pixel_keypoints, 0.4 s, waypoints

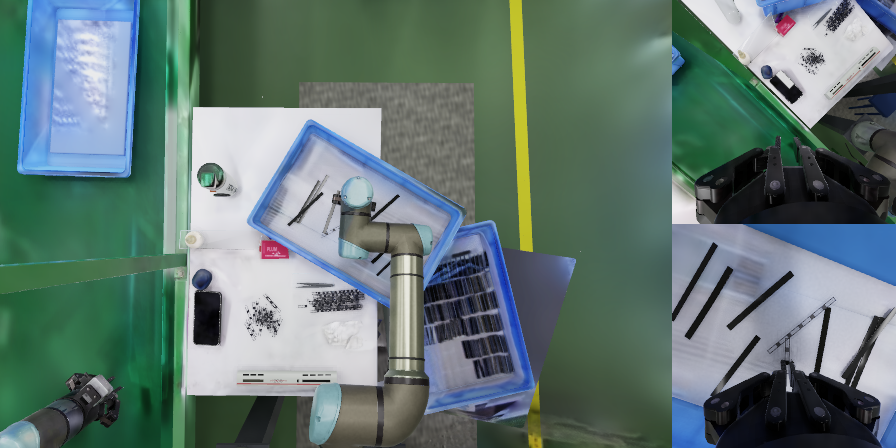R 52 -58 1283, 0 5 100, -98 -20 1, 7. L -515 375 959, -1 4 100, 69 72 -2, 23. Camera 1323, 0 -4 -100

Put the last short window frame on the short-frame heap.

R511479428513484435507483435 L246774500282751500272735500
